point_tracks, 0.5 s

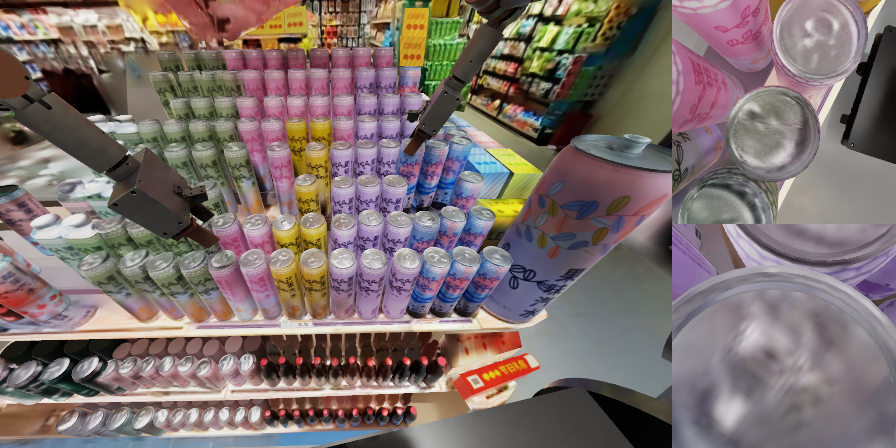R 199 -207 595, -36 61 70, 34 -61 71, 63. L -250 5 441, 36 56 74, 47 58 -67, 72. Base. Head -10 42. Camera 617, -1 -76 -65
0: (444.6, 98.5, 0.511)
1: (410.7, 150.5, 0.566)
2: (413.9, 138.9, 0.625)
10: (145.3, 183.6, 0.351)
11: (208.8, 241.8, 0.410)
12: (204.5, 213.6, 0.471)
base: (0.000, 0.000, 0.000)
head: (-0.175, 0.731)

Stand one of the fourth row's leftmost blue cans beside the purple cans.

0: (448.1, 98.7, 0.503)
1: (414.3, 148.3, 0.573)
2: (415.6, 142.3, 0.602)
10: (145.4, 183.5, 0.352)
11: (208.8, 241.8, 0.410)
12: (204.5, 213.6, 0.471)
head: (-0.174, 0.729)
